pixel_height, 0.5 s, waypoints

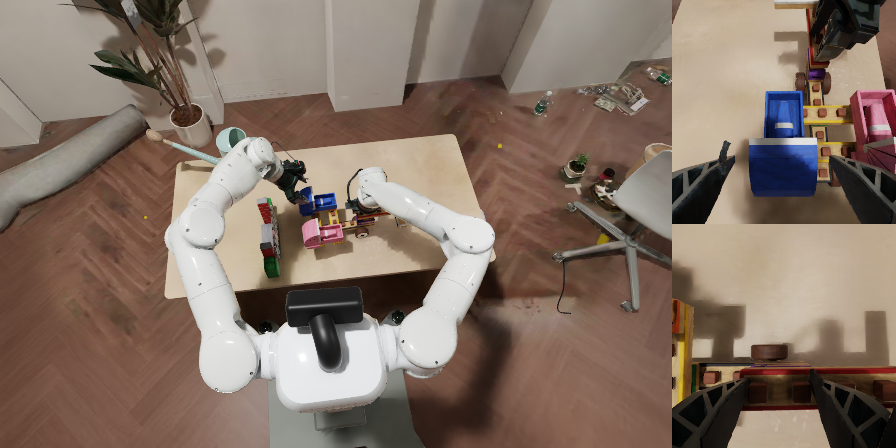R 82 1168 660, -5 97 25, 99 0 17, 45. L -126 1081 691, 49 87 8, 16 0 -99, 75. Camera 1304, -2 89 46, 100 2 0

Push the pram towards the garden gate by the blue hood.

R366213133500500500455 L304191223500500500501
